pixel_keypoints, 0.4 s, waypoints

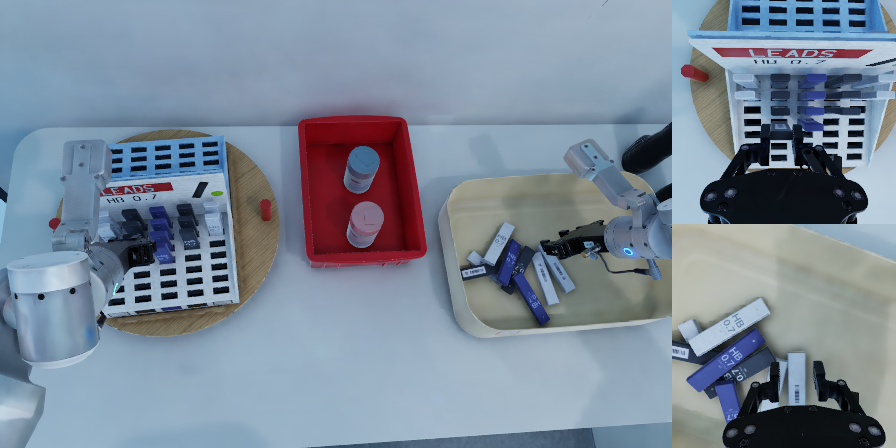R 352 26 893, -24 6 97, 88 -40 25, 31. L -267 27 709, -14 -17 97, 99 -8 13, 19. Camera 868, 10 -35 -93

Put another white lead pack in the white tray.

R756500534695523530720505530 L264568500300531499278533501
